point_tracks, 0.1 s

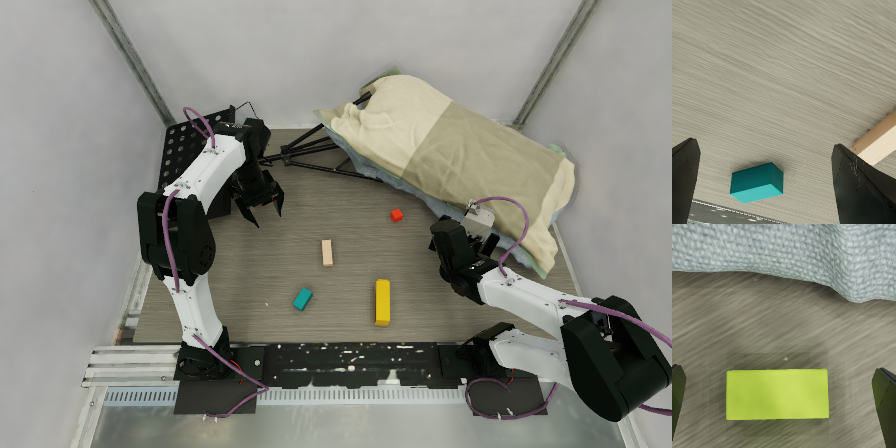R 319 49 878, 43 -42 80, 88 39 -27, 87. L -177 -19 869, 1 51 86, 86 -44 25, 62. Camera 854, -3 -49 -87
0: (452.3, 267.2, 0.782)
1: (439.4, 234.9, 0.893)
2: (480.1, 251.7, 0.864)
10: (256.5, 188.6, 0.766)
11: (281.0, 209.8, 0.879)
12: (251.8, 223.8, 0.859)

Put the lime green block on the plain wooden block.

0: (452.2, 267.2, 0.782)
1: (439.4, 234.9, 0.892)
2: (480.0, 251.7, 0.864)
10: (253.0, 188.2, 0.764)
11: (278.8, 209.0, 0.878)
12: (249.6, 223.6, 0.858)
